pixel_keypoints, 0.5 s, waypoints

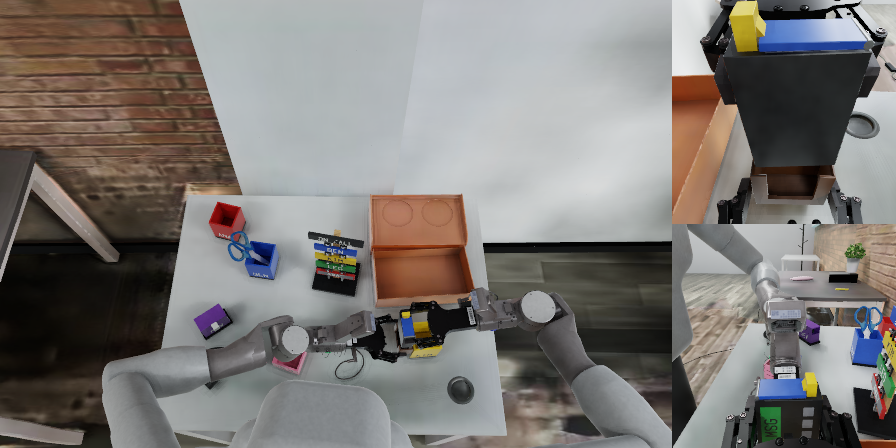R 153 216 1056, -98 16 10, -9 -88 46, 56. L 143 264 1159, 93 7 36, 10 89 -44, 69. Camera 1214, 0 -45 -89

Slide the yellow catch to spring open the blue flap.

R627634472571662495568637477 L494671481546702478541639482
